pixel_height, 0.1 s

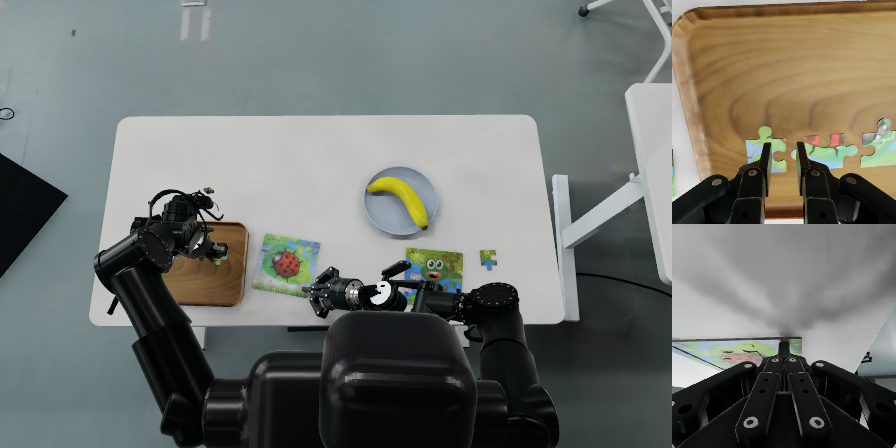R -71 1278 260, -70 68 20, -27 0 -96, 0. L -324 1244 339, 0 100 0, -100 0 7, 23. Camera 1296, 0 95 32, 100 0 0

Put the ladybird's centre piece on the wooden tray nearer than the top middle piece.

R310291011499500498500 L222255053500503500499
